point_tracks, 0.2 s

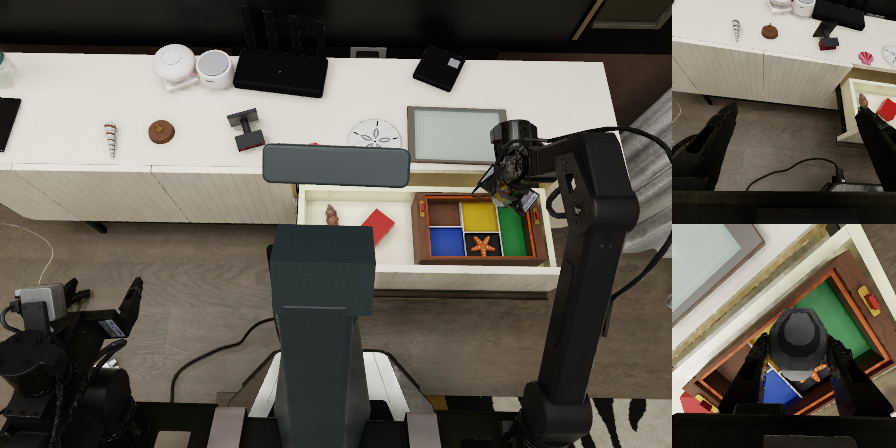R 350 -60 990, 24 8 97, 77 60 -24, 50. L -342 89 706, 3 -71 70, 99 -8 -12, 101. Camera 1069, 1 -36 -93
0: (510.5, 186.1, 0.873)
1: (489.6, 185.7, 0.998)
2: (518.1, 205.2, 0.981)
10: (72.3, 357.1, 0.621)
11: (144.5, 281.4, 0.699)
12: (68.7, 286.5, 0.713)

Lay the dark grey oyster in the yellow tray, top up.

0: (501.0, 191.5, 0.882)
1: (483.0, 191.2, 1.006)
2: (508.1, 209.5, 0.990)
10: (72.1, 357.1, 0.621)
11: (144.5, 281.4, 0.698)
12: (68.7, 286.5, 0.713)
